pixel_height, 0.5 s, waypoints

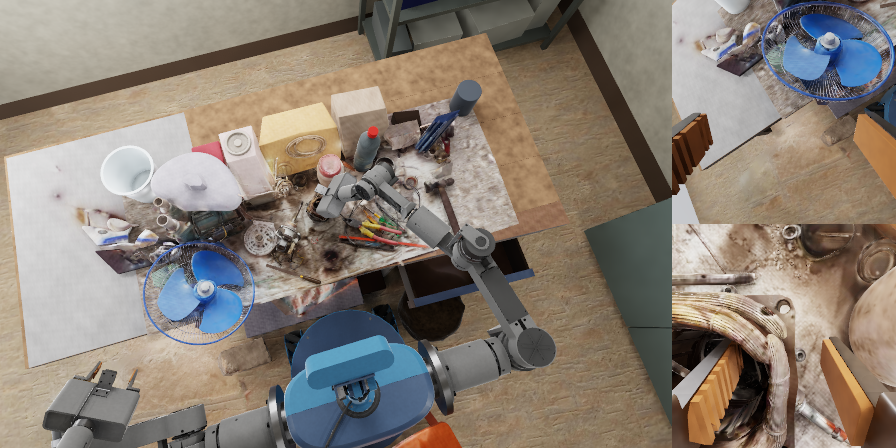R -47 1277 403, -42 88 21, 45 0 89, 38. L -480 929 -102, -13 83 54, 92 30 -25, 68. Camera 1348, 0 97 24, 100 0 0

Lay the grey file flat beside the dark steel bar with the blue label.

R323204135498490495499 L116372419500500500500
